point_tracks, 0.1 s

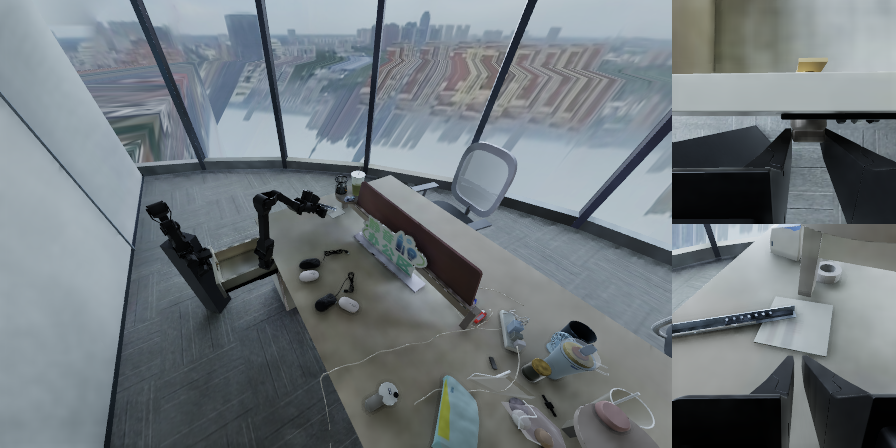R -99 -98 1476, 53 -1 85, 78 41 -48, 6. L -782 269 1415, 33 54 77, 51 59 -63, 18. Camera 991, 0 -75 -66
0: (309.1, 207.9, 1.374)
1: (319.2, 208.2, 1.482)
2: (322.2, 209.7, 1.470)
10: (194.8, 259.0, 1.322)
11: (210.9, 269.3, 1.403)
12: (209.9, 265.1, 1.427)

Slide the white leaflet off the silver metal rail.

0: (313.7, 210.7, 1.417)
1: (323.8, 210.2, 1.522)
2: (326.8, 211.8, 1.509)
10: (194.8, 259.0, 1.322)
11: (210.8, 269.0, 1.404)
12: (210.0, 265.3, 1.425)
